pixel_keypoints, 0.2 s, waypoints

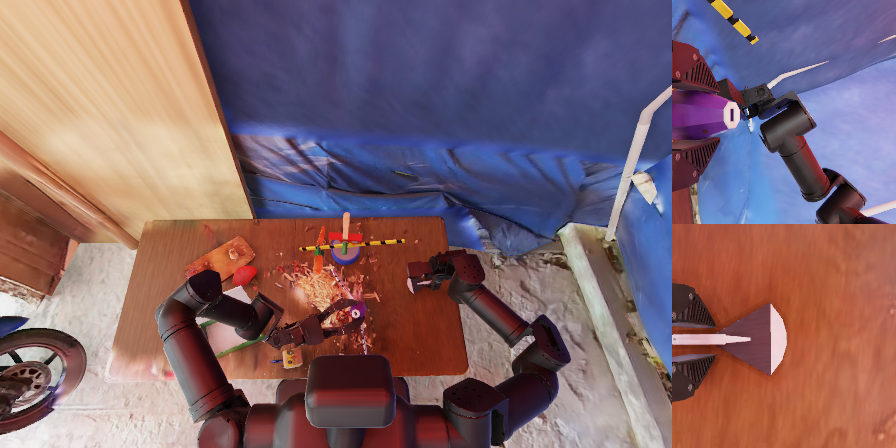R 351 212 1288, 1 44 90, -12 -89 44, 26. L 67 257 1028, 93 -35 9, 36 93 -10, 44. Camera 1268, -1 -44 -90

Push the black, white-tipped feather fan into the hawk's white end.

R602570502594593504592579500 L485652500523634502521624498
